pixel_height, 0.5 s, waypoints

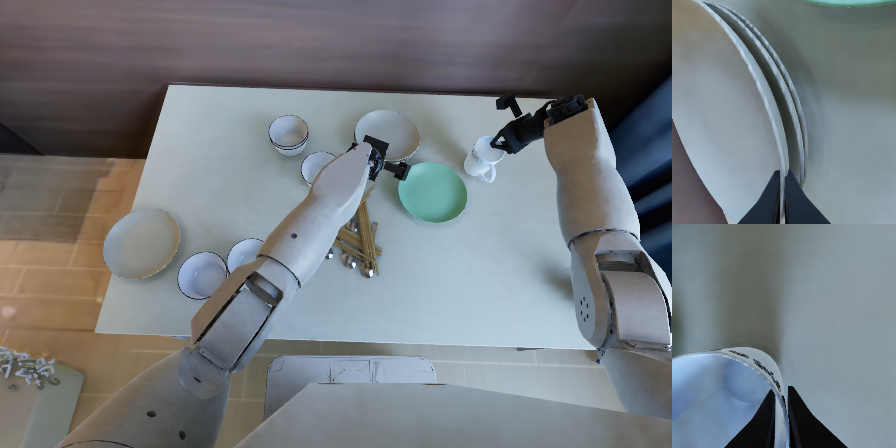R 446 743 559, -30 90 32, 79 5 61, 7. L 120 784 540, 26 77 58, -32 64 -70, 3. Base. Head 0 67. Camera 841, 1 92 39, 100 -1 0

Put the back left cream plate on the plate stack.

R496141102501500500518 L375156058500500500511 B500500500 E500501
